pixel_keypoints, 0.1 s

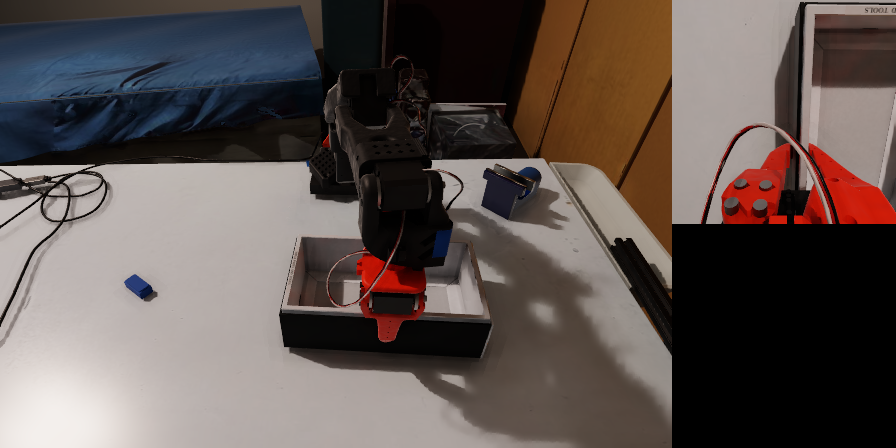R 45 101 376, 1 78 63, 7 -63 77, 8. Camera 362, -3 -76 -65

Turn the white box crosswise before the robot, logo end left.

R560521505550699493549639522
